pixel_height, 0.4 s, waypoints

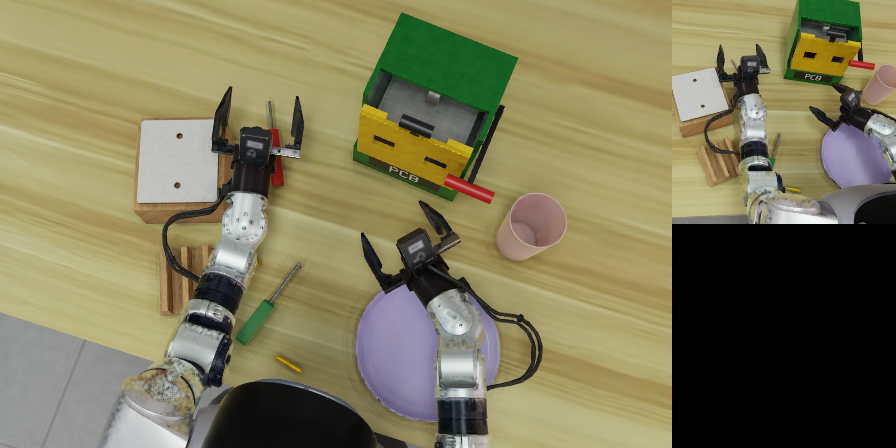R 79 905 246, -41 33 85, -87 12 -47, 84. L -98 856 404, 12 -9 99, -99 -11 11, 84. Camera 978, 0 97 26, 100 0 0

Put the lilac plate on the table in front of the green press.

R409227089508498485454 L272122115503514509466
